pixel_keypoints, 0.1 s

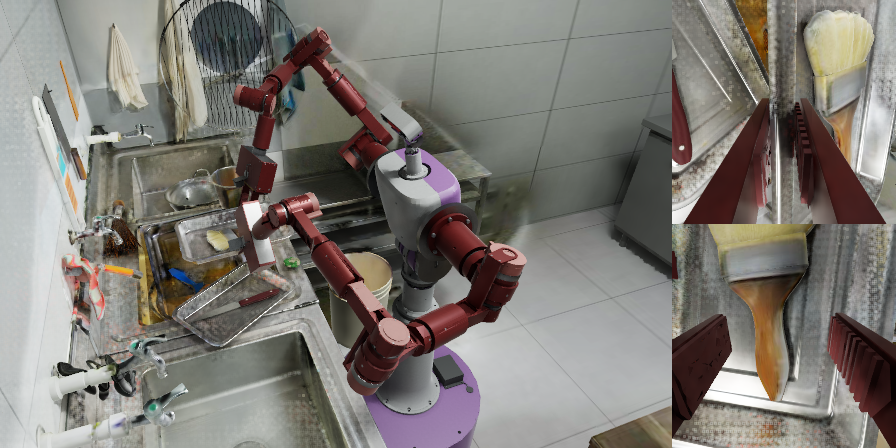R -252 -46 1405, -26 92 30, -50 -40 77, 53. L -249 66 1328, -41 29 86, -29 -94 17, 10. Base. Camera 970, 0 -83 -56

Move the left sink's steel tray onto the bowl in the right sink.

R418407523409470509403462508 L418520498405533497407543499 B500500500
